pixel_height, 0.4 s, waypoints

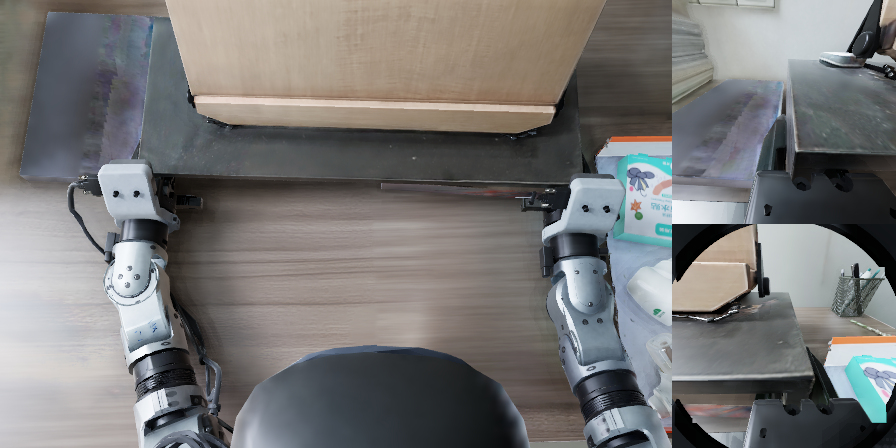R 255 672 254, 3 10 99, 100 0 -3, 13. L -201 678 271, 3 11 99, 100 -1 -3, 14. Camera 712, 0 97 24, 100 0 0

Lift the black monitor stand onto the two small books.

R569145053501500500487 L157132050502501500486
